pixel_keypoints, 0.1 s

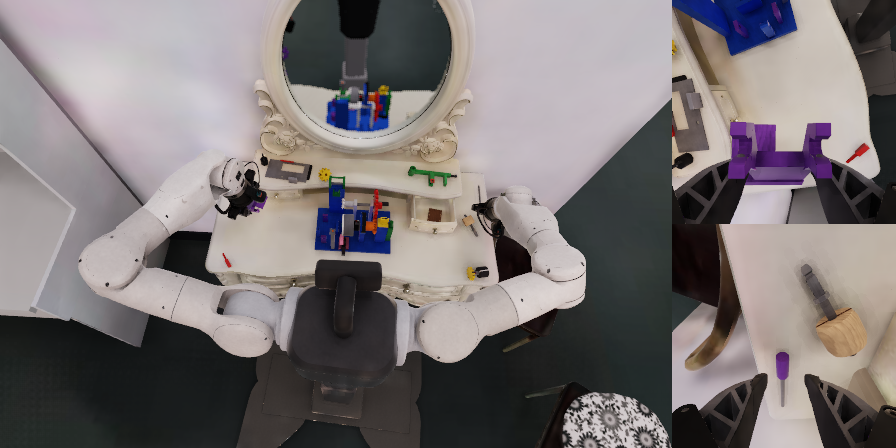R 521 -48 1364, 4 4 100, -99 -11 4, 35. L -252 -59 1174, 11 30 95, -33 91 -25, 45. Camera 1242, 1 -47 -88

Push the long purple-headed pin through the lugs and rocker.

R661476510654481509641480509 L402448500415475505417466495
